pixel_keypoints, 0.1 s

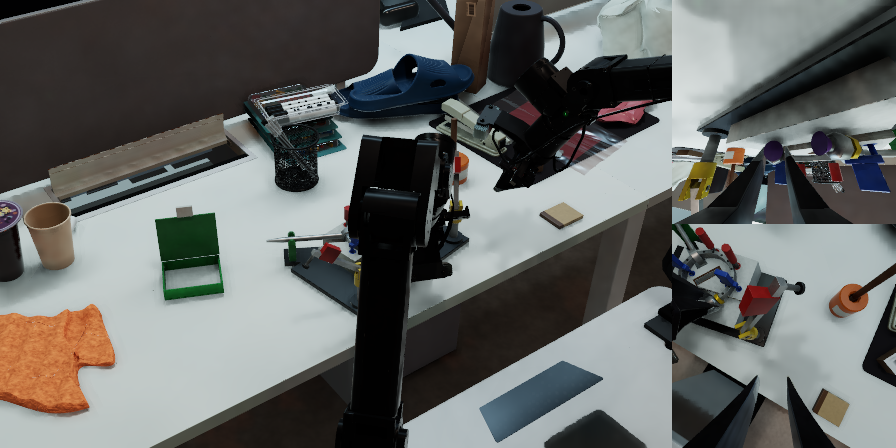R 274 -69 1422, -45 56 70, 43 -55 72, 29. L 118 18 1417, -9 34 94, -99 11 -13, 21. Camera 918, 0 -80 -60

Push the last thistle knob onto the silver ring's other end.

R710369500661448501670428499 L583474504561516504579513503
